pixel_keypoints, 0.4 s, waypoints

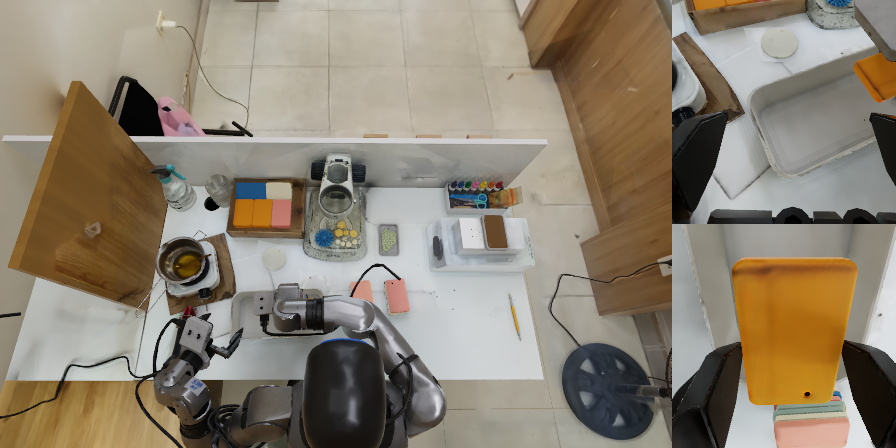R -96 212 911, -1 38 93, -5 -92 38, 55. L -253 226 825, 34 -45 83, 92 33 -20, 82. Camera 1037, 1 -37 -93

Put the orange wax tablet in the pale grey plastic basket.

R458616518463648519462610514 L353710500
